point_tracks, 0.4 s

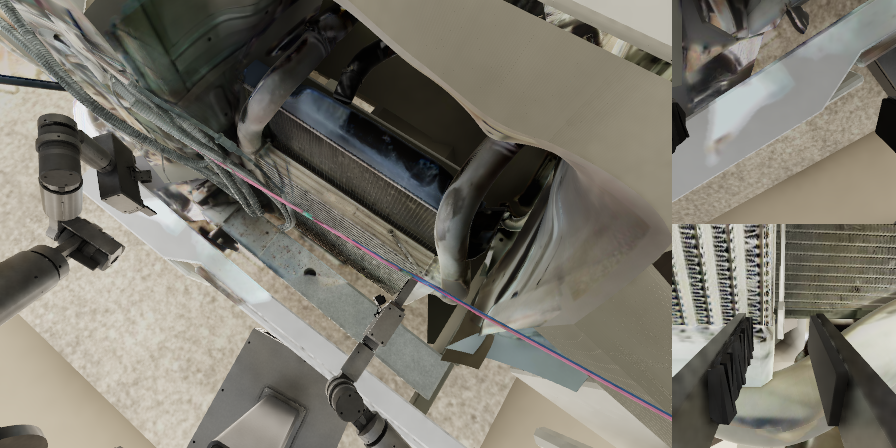R 186 149 839, 60 -75 26, 0 -33 -95, 28. L -498 -75 892, 2 33 94, 34 88 -32, 96. Camera 1118, 0 -32 -95
0: (383.3, 324.2, 0.808)
1: (408.8, 285.6, 0.861)
2: (412.8, 282.5, 0.816)
10: (119.1, 174.3, 0.779)
11: (150.9, 215.0, 0.874)
12: (143.7, 177.3, 0.911)

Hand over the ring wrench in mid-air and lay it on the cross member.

0: (383.9, 323.3, 0.809)
1: (409.4, 284.7, 0.862)
2: (413.3, 281.7, 0.817)
